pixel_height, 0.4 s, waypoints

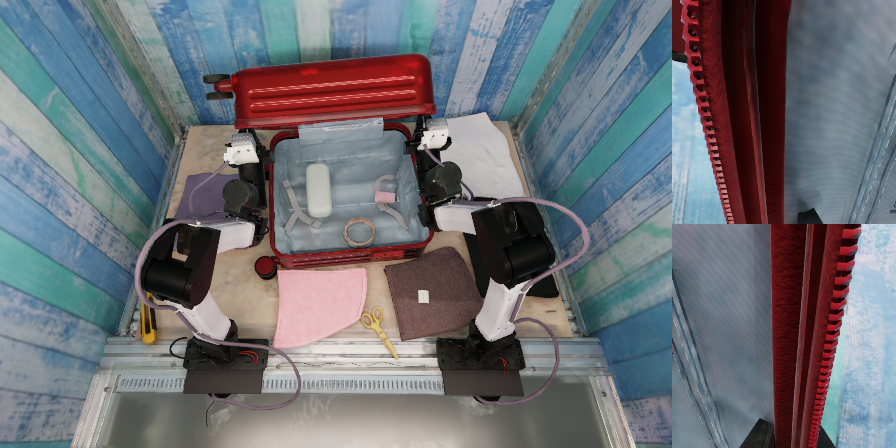R 188 621 653, -8 -43 90, 100 -8 5, 10. L -216 614 614, -10 -45 89, 99 -7 7, 12. Camera 947, -2 87 50, 100 2 0

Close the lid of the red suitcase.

R421104335505488501494 L245126351507493499493
